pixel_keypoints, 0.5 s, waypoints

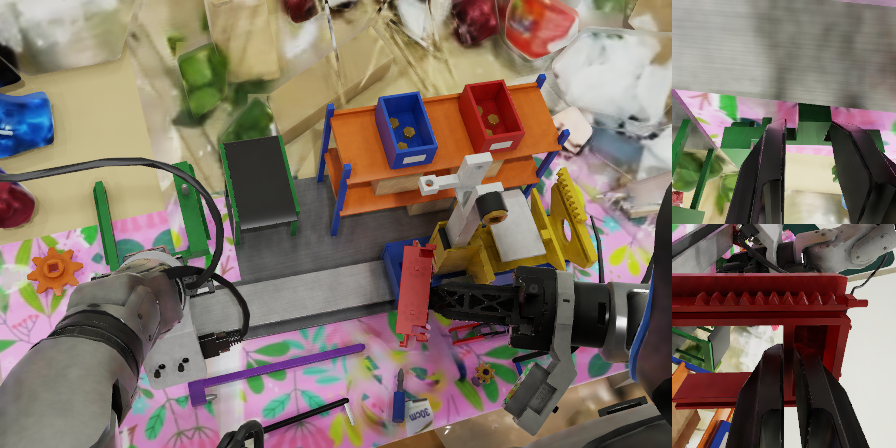R 73 58 604, -98 -8 17, -15 -15 -98, 5. L -168 49 742, -15 -5 99, -96 24 -13, 24. Camera 715, 10 -45 -89

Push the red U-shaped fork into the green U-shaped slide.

R752636501594612497593611505 L315602501314583503337574499
